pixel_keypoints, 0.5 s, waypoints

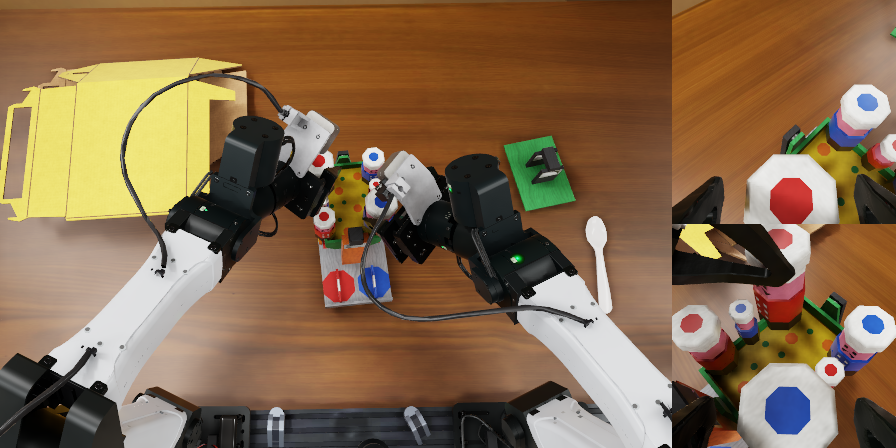R 70 -26 787, -60 -26 76, 63 -74 24, 68. L -29 -90 805, 48 -39 79, 79 59 -19, 66. Camera 917, 0 -31 -95

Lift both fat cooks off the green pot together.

R613505503531505503567438502 L432452507502435509458387508
